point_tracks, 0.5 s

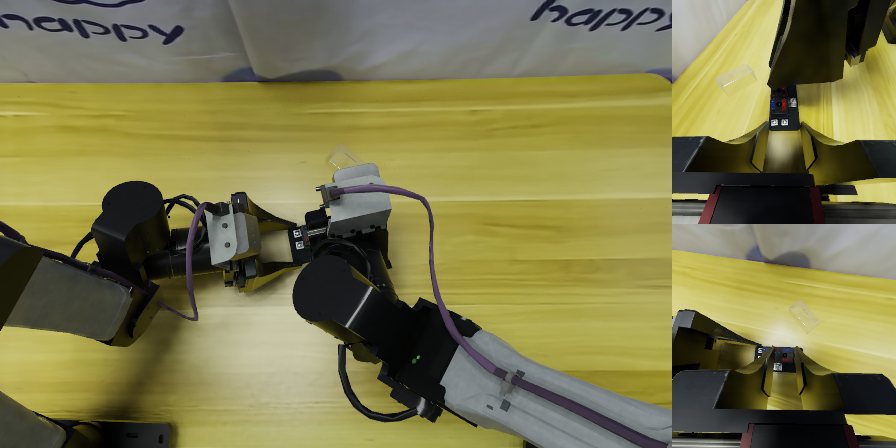R 1 -7 582, -23 -74 63, 97 -22 10, 31. L -60 27 623, 96 -11 26, 18 96 -23, 50. Camera 629, -1 -23 -97
0: (362.6, 300.4, 0.506)
1: (316.4, 222.9, 0.579)
2: (356.7, 213.9, 0.585)
10: (195.7, 256.8, 0.591)
11: (294.2, 270.8, 0.615)
12: (286.0, 219.5, 0.631)

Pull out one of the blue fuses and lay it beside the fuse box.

0: (360.3, 299.0, 0.515)
1: (318.3, 222.6, 0.591)
2: (357.5, 214.3, 0.594)
10: (195.5, 258.4, 0.592)
11: (293.1, 264.7, 0.619)
12: (285.8, 224.7, 0.631)
